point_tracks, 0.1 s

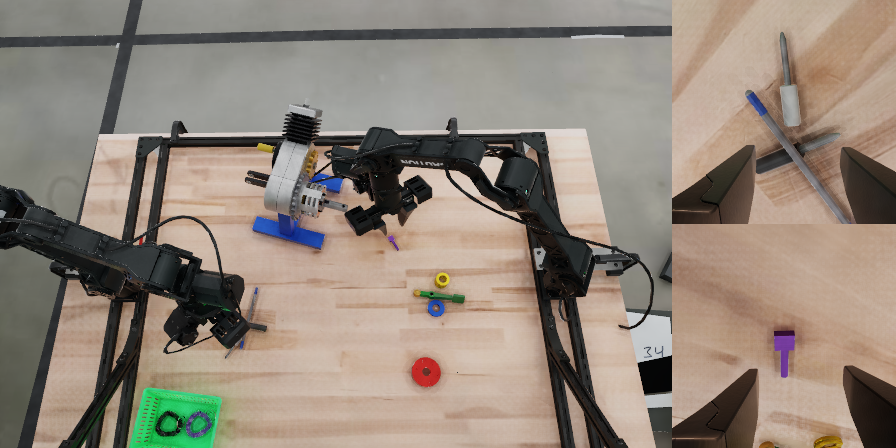R 127 7 1082, 20 64 75, 88 -46 16, 39. L -220 199 987, 25 56 79, -69 -46 56, 39. Camera 1053, -3 -38 -92
0: (386.6, 189.9, 0.993)
1: (381.6, 233.2, 1.078)
2: (404.3, 221.1, 1.087)
10: (198.9, 295.9, 0.892)
11: (219.0, 314.3, 1.003)
12: (235.5, 330.9, 0.970)

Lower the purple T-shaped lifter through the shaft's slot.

0: (380.9, 189.0, 1.005)
1: (376.7, 233.0, 1.087)
2: (399.3, 221.1, 1.097)
10: (198.9, 295.8, 0.892)
11: (219.0, 314.2, 1.003)
12: (235.5, 330.7, 0.970)
